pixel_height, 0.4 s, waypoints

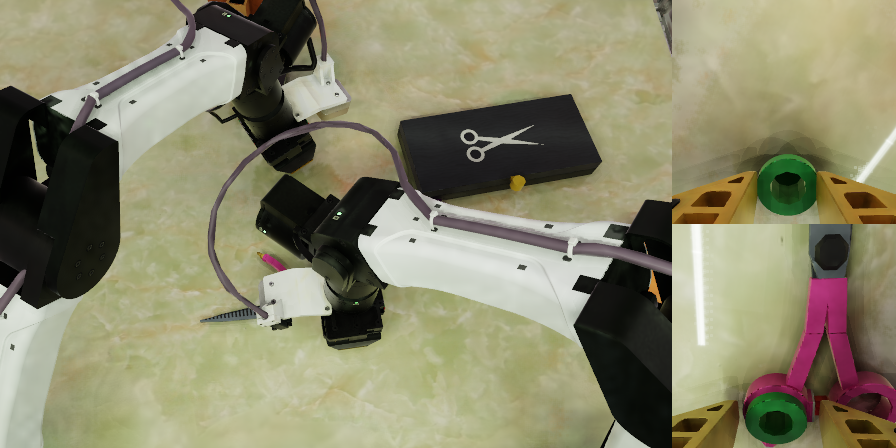R 38 685 204, 0 100 1, -15 -1 99, 41. L -38 682 429, 21 97 12, 52 -1 -85, 29. Camera 707, 3 91 42, 100 -4 0

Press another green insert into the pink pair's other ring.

R356294065501505501501 L289149025500500500471
